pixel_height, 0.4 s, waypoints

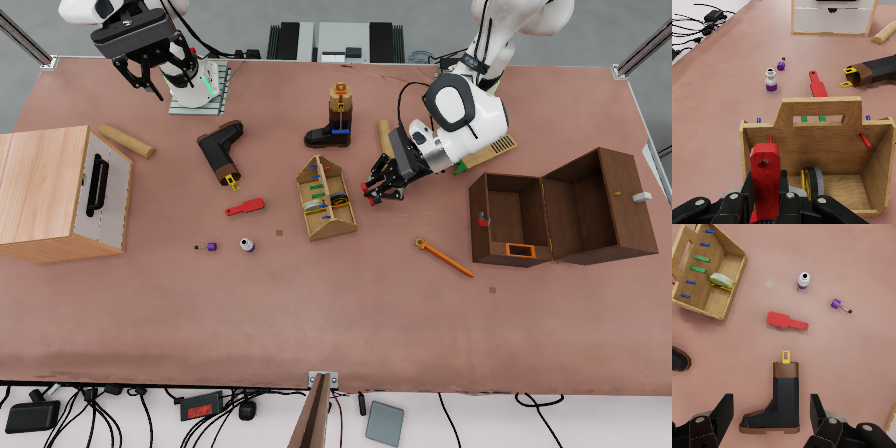R -355 520 492, 10 98 -18, -86 -1 -52, 68. L 86 726 346, -75 64 -18, -22 2 97, 22. Camera 936, 0 95 32, 100 0 0

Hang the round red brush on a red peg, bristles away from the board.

R176090417500500500501 L359201159501498504478
